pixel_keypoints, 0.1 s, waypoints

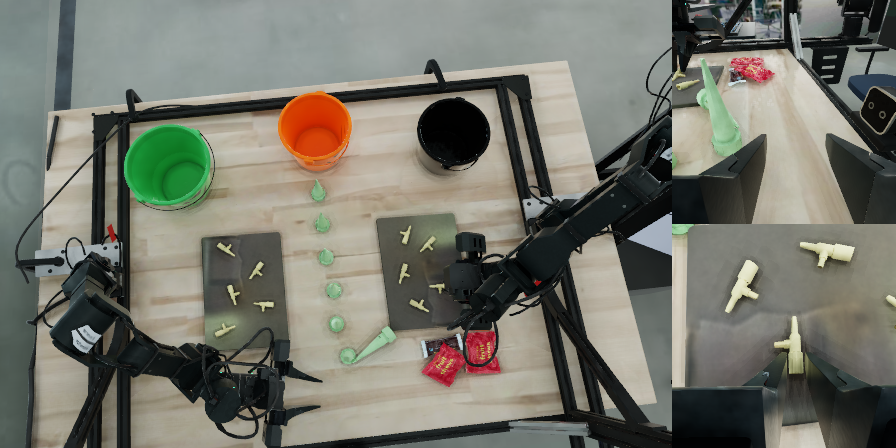R 233 126 1009, -48 22 85, 0 -97 25, 12. L -39 320 927, 96 13 23, -7 97 -25, 40. Camera 1035, -1 -25 -97

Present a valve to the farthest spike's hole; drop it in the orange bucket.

R656580500613610498612573502 L415748497477775499480729497
